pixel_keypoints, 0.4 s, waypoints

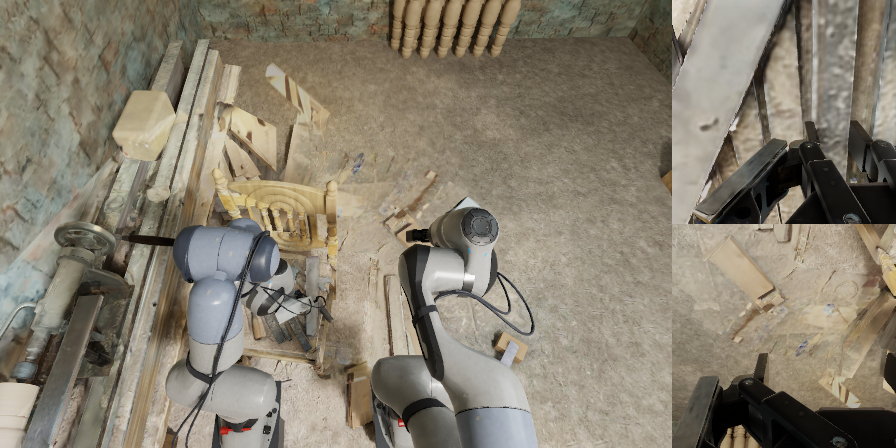R 258 37 1007, -1 10 100, -100 1 -1, 88. L -186 328 1395, -1 58 81, -86 41 -30, 29. Camera 1357, 0 -56 -83

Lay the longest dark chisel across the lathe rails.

L448608497449630500453627494
